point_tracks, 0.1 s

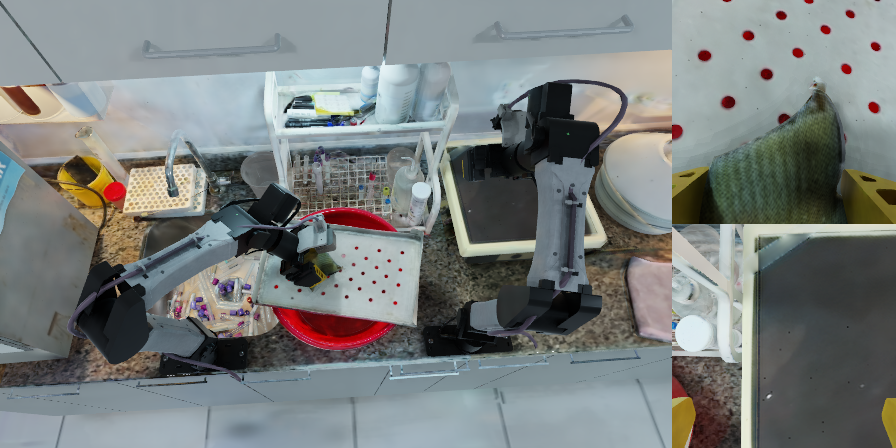R 326 -114 809, -4 2 100, 100 -6 4, 94. L -33 89 884, 70 44 56, 2 77 -63, 62. Camera 967, -2 -48 -88
0: (526.8, 156.8, 0.689)
1: (468.6, 169.3, 0.807)
2: (523.6, 166.3, 0.811)
10: (278.7, 241.6, 0.817)
11: (321.1, 279.9, 0.858)
12: (321.2, 249.0, 0.910)

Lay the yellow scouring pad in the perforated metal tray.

0: (526.8, 156.7, 0.689)
1: (468.6, 169.3, 0.807)
2: (523.6, 166.2, 0.811)
10: (278.7, 241.5, 0.817)
11: (321.2, 283.4, 0.852)
12: (321.3, 245.6, 0.915)
